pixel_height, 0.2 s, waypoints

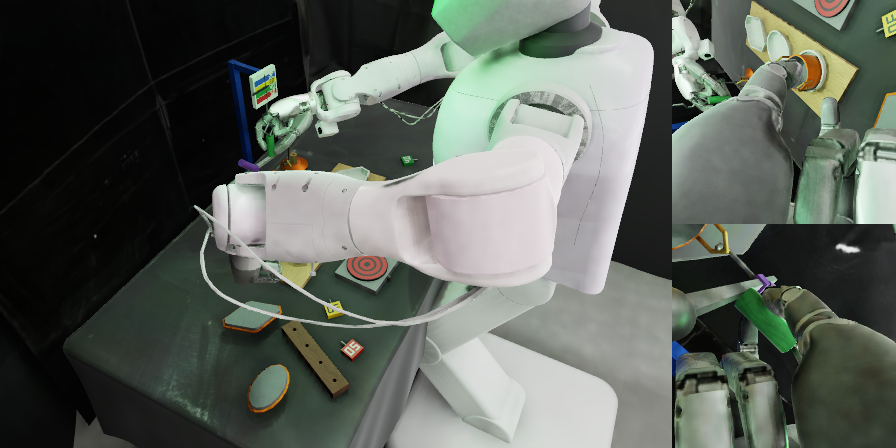R -162 685 1002, -35 54 -77, 91 1 -41, 16, tips -41 -84 196, -40 -108 195, -24 -79 95, -4 -82 90, 15 -87 80. L -94 634 630, 58 64 51, -67 73 -16, 32, tips -46 76 196, -45 117 196, -25 78 98, -4 80 93, 15 85 83. Camera 870, -1 68 73, 100 2 0

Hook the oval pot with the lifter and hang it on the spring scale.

R271151179500500500484t500500500i500501500 L288247236500500500502t500501500i500499500m500500500r500500500
